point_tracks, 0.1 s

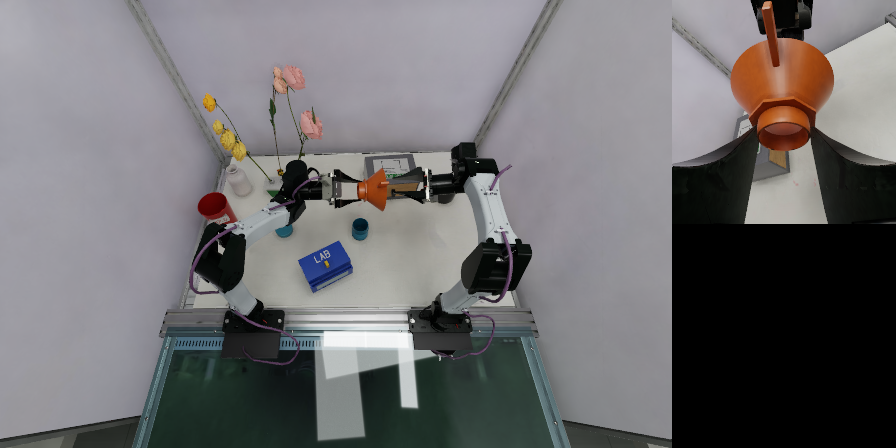R 173 -107 762, -93 4 35, -2 -100 8, 35. L 68 -103 842, 100 -2 -1, 2 100 1, 54. Camera 962, -3 -50 -87
0: (444.3, 181.4, 0.719)
1: (398.4, 195.4, 0.759)
2: (397.7, 175.9, 0.764)
10: (319.0, 191.6, 0.844)
11: (358.2, 202.5, 0.843)
12: (357.7, 178.5, 0.842)

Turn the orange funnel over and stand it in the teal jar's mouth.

0: (442.2, 181.0, 0.723)
1: (396.7, 195.3, 0.765)
2: (396.0, 176.0, 0.770)
10: (318.8, 191.2, 0.842)
11: (358.1, 200.4, 0.840)
12: (357.7, 180.1, 0.839)
